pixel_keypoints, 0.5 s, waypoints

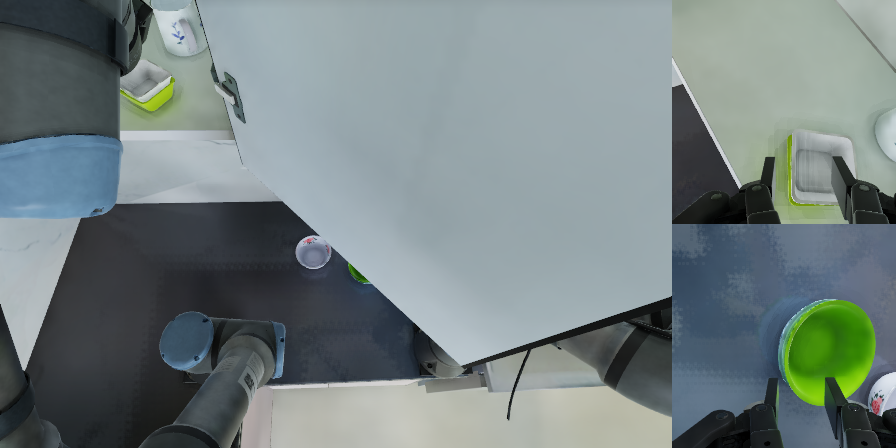R 151 61 951, -33 57 75, -87 13 -48, 33. L -279 -191 432, -44 -12 89, 51 -85 14, 40. Camera 975, 2 -49 -87

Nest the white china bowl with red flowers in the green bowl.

R516509524508537527489530535 L262222500
